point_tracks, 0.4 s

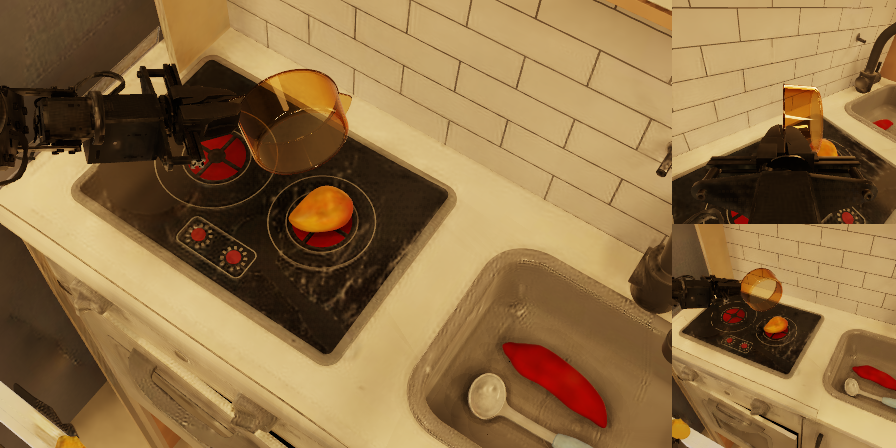R -87 -85 664, 90 -9 42, 32 79 -52, 2. Camera 689, 0 -52 -86
0: (60.4, 118.1, 0.614)
1: (219.1, 102.6, 0.670)
2: (226.2, 123.3, 0.658)

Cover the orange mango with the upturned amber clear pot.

0: (82.1, 156.3, 0.600)
1: (240.6, 147.2, 0.661)
2: (249.9, 150.4, 0.644)
